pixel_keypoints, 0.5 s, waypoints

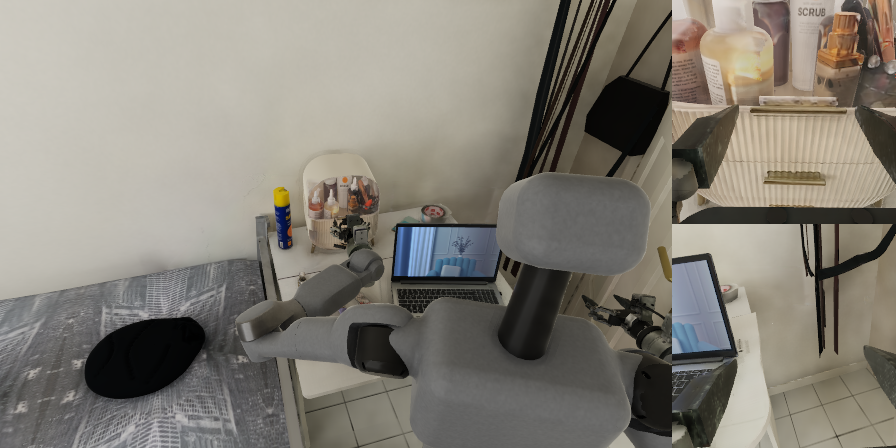R 711 196 1088, -6 -37 93, 100 0 6, 88. L 36 -17 1401, -18 -47 86, 98 -11 14, 79. Camera 1046, 0 -78 -62

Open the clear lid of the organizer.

L518518500520491499500494502
